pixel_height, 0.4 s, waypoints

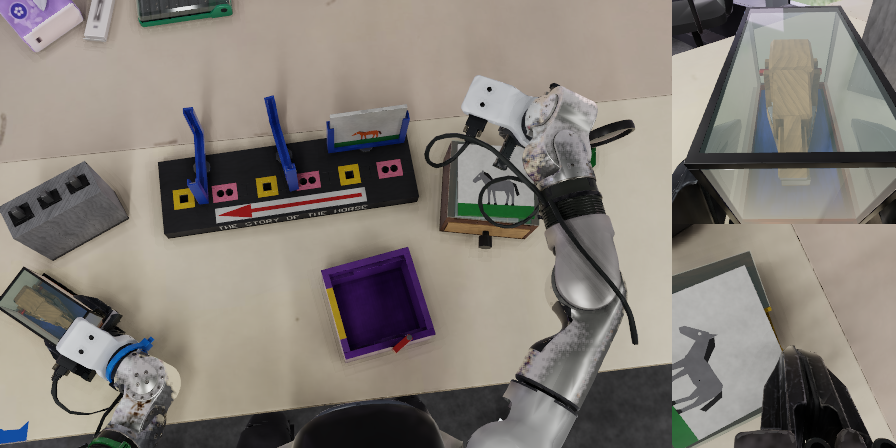R 227 831 368, -13 94 32, 42 -24 88, 0. L -367 915 128, -82 27 51, 53 0 85, 62. Camera 958, 0 96 28, 100 0 0

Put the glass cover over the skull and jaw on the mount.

R507132127500500500500 L066322038500499500459
